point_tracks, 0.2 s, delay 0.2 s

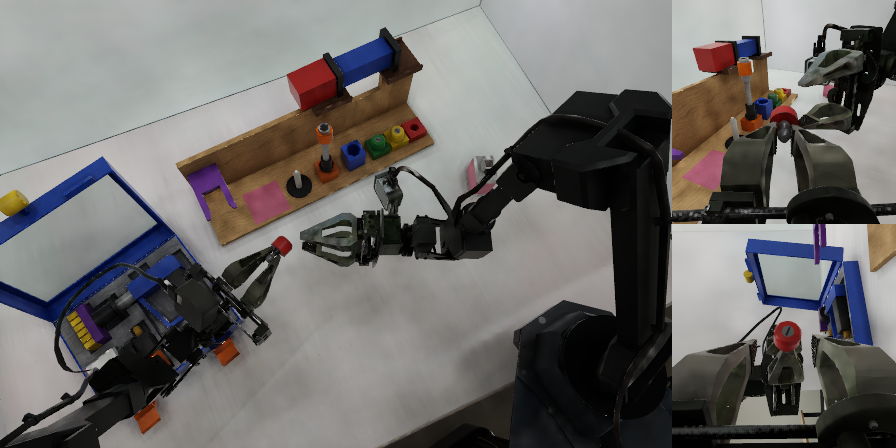R -40 25 646, -100 -1 1, 1 39 92, 45. L -98 51 640, 64 -69 34, 77 61 -22, 11. Camera 763, -1 -35 -94
0: (389.3, 241.6, 0.645)
1: (307.7, 232.7, 0.616)
2: (310.7, 248.3, 0.676)
10: (210.5, 320.1, 0.598)
11: (277.9, 264.9, 0.636)
12: (262.9, 252.1, 0.643)

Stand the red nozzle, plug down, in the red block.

0: (389.3, 241.7, 0.645)
1: (307.8, 232.9, 0.617)
2: (310.7, 248.2, 0.676)
10: (211.4, 314.7, 0.610)
11: (276.6, 259.0, 0.639)
12: (267.2, 250.3, 0.643)
